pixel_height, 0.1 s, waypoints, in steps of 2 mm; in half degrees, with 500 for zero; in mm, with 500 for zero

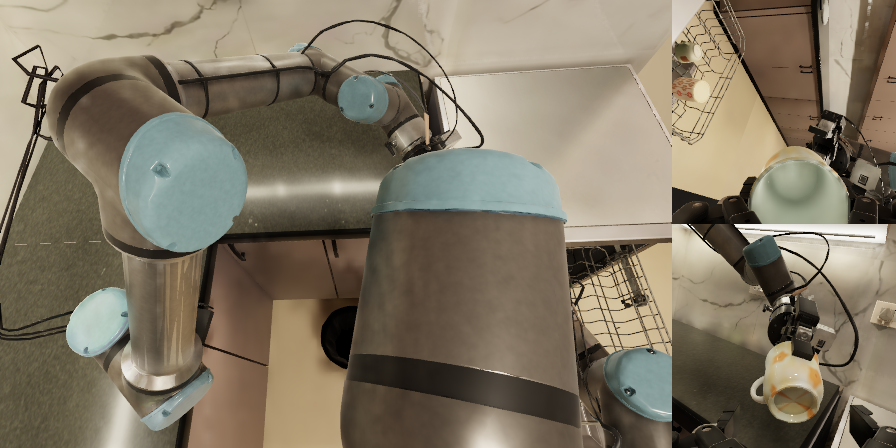R 235 626 251, -43 13 90, 86 -24 44, 88. L 203 619 306, 49 30 -82, 23 -95 -21, 66. Camera 1662, -6 89 44, 100 7 0

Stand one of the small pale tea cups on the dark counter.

R487249518500500500500 L464219522501498500460
